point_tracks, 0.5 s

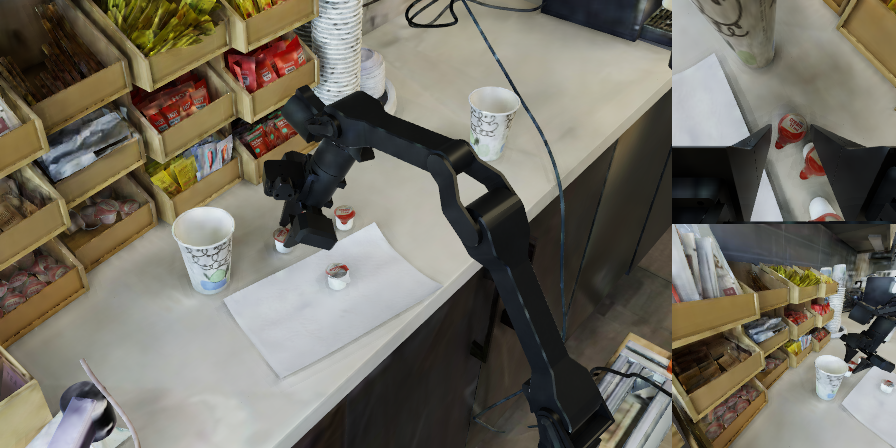R -75 11 1238, -47 69 55, -17 -69 71, 44. Camera 868, 0 -75 -66
0: (323.4, 175.8, 1.172)
1: (290.5, 245.7, 1.216)
2: (285.3, 217.2, 1.261)

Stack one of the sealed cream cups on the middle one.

0: (320.1, 180.7, 1.179)
1: (287.3, 248.7, 1.225)
2: (282.8, 222.7, 1.266)
